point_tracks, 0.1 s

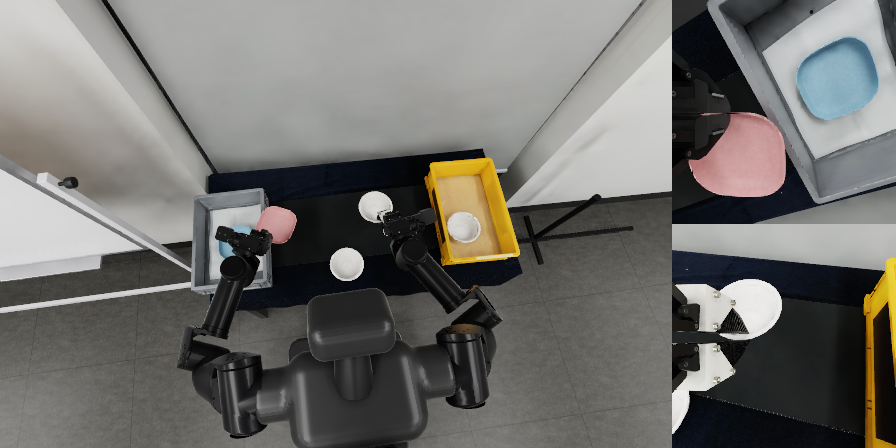R 180 -14 1449, -10 -8 99, 26 96 11, 9. L -249 67 1371, 12 2 99, 29 -96 -1, 2. Camera 1477, -2 -35 -94
0: (388.6, 223.0, 1.330)
1: (380.3, 217.1, 1.447)
2: (382.2, 224.1, 1.450)
10: (259.4, 242.5, 1.251)
11: (270.8, 238.9, 1.370)
12: (269.1, 244.5, 1.371)

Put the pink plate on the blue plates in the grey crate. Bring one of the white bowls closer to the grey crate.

0: (380.6, 226.3, 1.325)
1: (372.2, 220.9, 1.443)
2: (374.1, 226.8, 1.446)
10: (253.7, 243.4, 1.245)
11: (265.0, 239.8, 1.364)
12: (263.7, 245.0, 1.364)
